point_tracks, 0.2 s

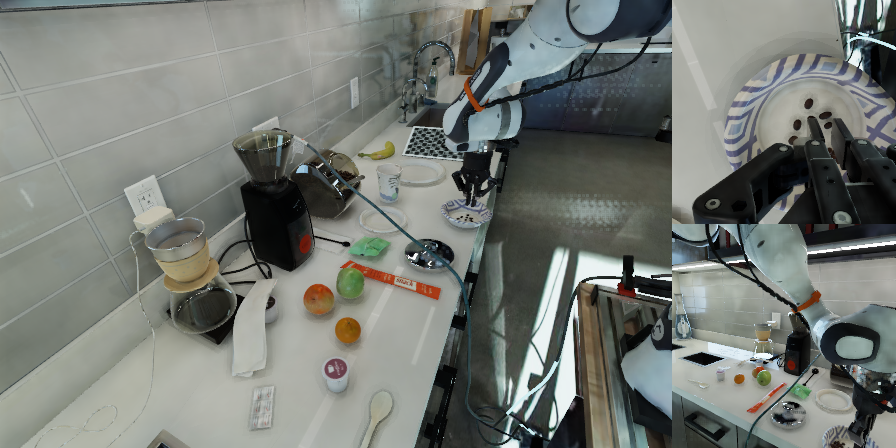R 408 -67 1033, 7 85 52, 73 31 -61, 14. Camera 593, -7 -84 -54
0: (476.7, 164.3, 0.971)
1: (465.6, 200.2, 1.044)
2: (476.6, 203.3, 1.023)

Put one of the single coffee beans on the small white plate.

0: (475.2, 168.5, 0.985)
1: (463.8, 203.0, 1.060)
2: (474.8, 205.9, 1.041)
